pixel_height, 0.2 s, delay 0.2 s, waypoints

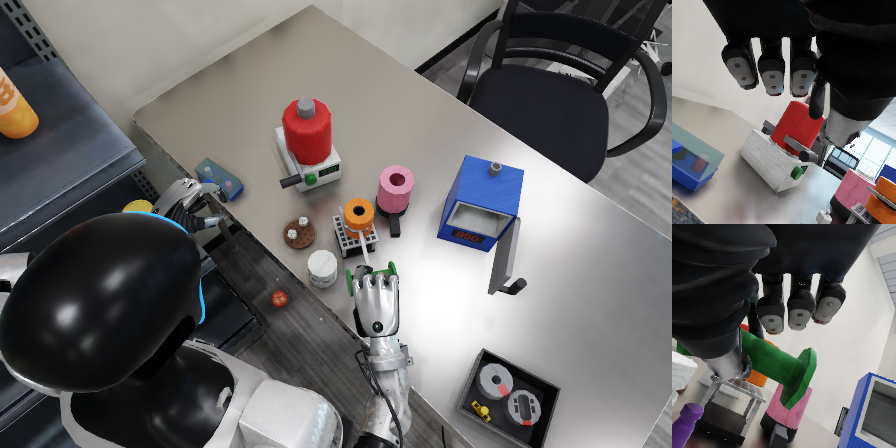R 57 689 245, -15 68 72, 13 73 -67, 20, tips 13 -87 136, 13 -121 134, 15 -88 86, 26 -92 78, 38 -100 70. L -194 642 354, 85 52 9, 14 -39 91, 20, tips 7 87 129, 6 123 129, 11 95 81, 26 99 78, 41 102 69. Camera 781, 0 89 45, 100 0 0

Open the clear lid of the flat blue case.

R367280083500500500480t500501500i500500500l500500500 L222209139500500500502t500501500i500499500
